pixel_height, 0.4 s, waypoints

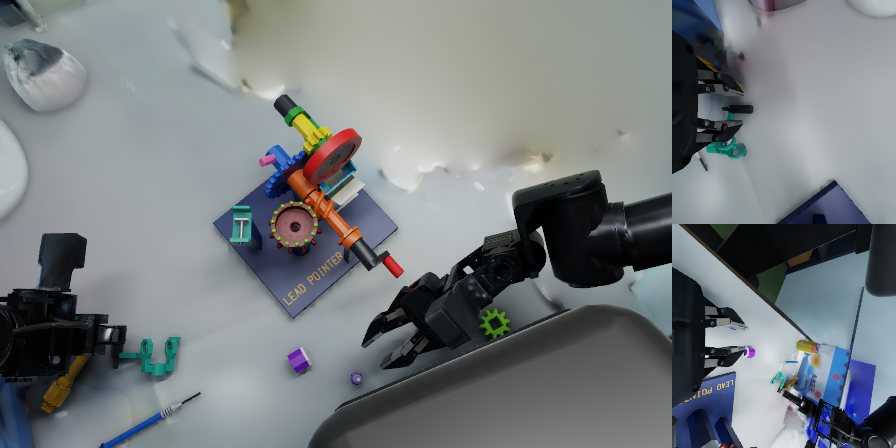R 63 778 23, -68 54 -49, -66 -14 74, 32. L -350 847 44, 2 100 4, 100 -2 -1, 39. Camera 907, 0 97 25, 100 0 0

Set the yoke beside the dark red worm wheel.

R381359103492508496501 L105335060500500500501
